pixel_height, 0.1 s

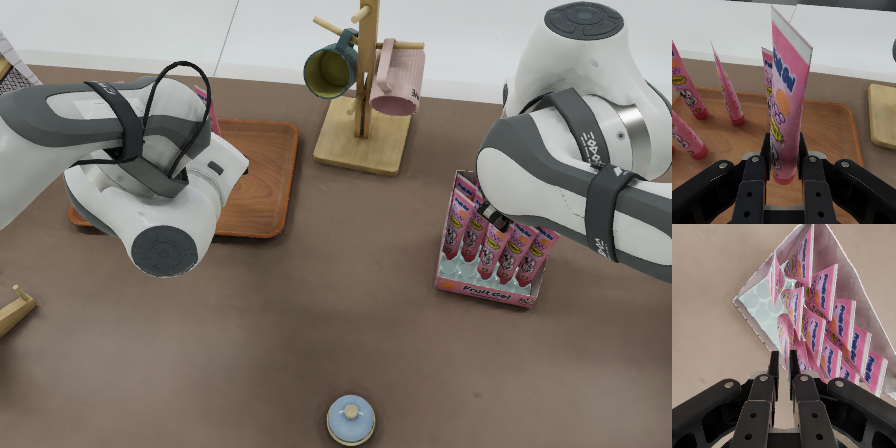R 230 689 486, 1 100 5, 74 -4 67, 11. L -205 724 647, -5 50 87, 100 -2 6, 24. Camera 851, -1 82 57, 100 1 0

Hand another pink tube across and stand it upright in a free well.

R508208192500506499501 L224157139499504502476
